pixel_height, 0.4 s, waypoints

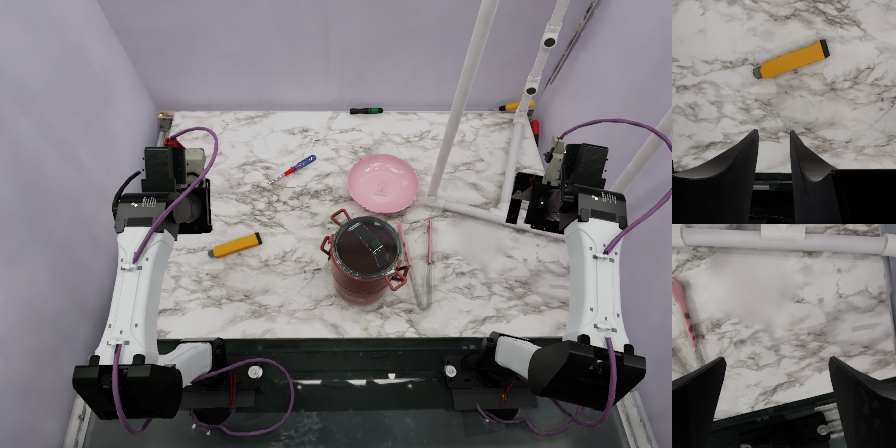R 416 749 434, 14 83 54, 97 -1 -23, 85. L -265 747 424, -2 82 57, 100 0 3, 25. Camera 972, 1 87 49, 100 -1 0

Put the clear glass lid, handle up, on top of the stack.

done
